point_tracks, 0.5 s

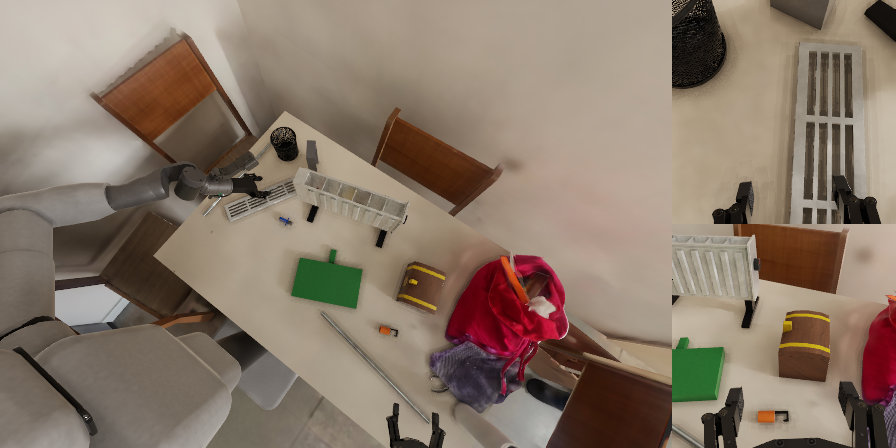R 163 389 520, 20 -82 53, 98 19 -8, 72. L -257 -135 901, 56 -10 82, 53 80 -26, 61. Camera 871, 0 -27 -96
0: (413.2, 495.8, 0.457)
1: (393.1, 408.7, 0.524)
2: (438.5, 420.0, 0.516)
10: (233.3, 185.3, 0.802)
11: (268.8, 194.8, 0.890)
12: (258.3, 177.4, 0.911)

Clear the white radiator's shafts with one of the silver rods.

10: (225.6, 169.4, 0.789)
11: (258.0, 179.6, 0.892)
12: (246.4, 167.2, 0.907)
